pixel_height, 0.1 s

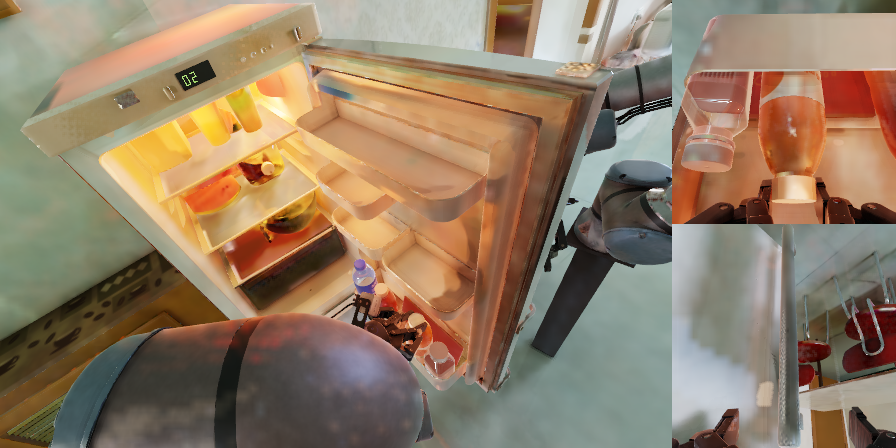R 234 568 363, -24 50 -83, 96 0 -28, 88. L 15 679 338, 71 51 48, -56 0 83, 36. Camera 808, -18 68 71, 97 25 0

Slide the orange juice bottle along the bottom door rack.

R521270240500500500499 L417324124500501499464
